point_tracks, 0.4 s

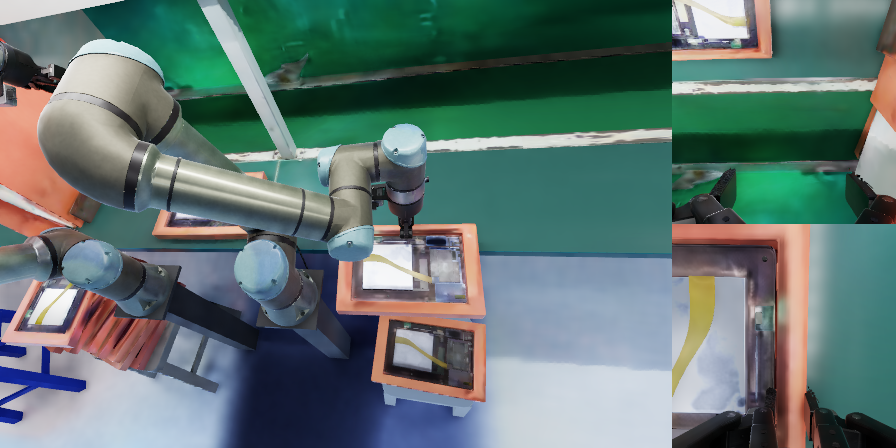R 174 11 869, 19 48 86, 8 -88 47, 25. L -646 -329 866, 21 0 98, -98 -2 21, 88. Camera 1612, -19 -48 -86
0: (405.7, 202.6, 0.766)
1: (406.7, 236.5, 0.859)
2: (406.4, 220.4, 0.880)
10: (19.2, 68.9, 0.748)
11: (54.8, 91.0, 0.877)
12: (90.7, 88.4, 0.854)

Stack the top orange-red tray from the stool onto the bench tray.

0: (375.8, 156.6, 0.820)
1: (379.8, 189.5, 0.918)
2: (380.0, 183.2, 0.927)
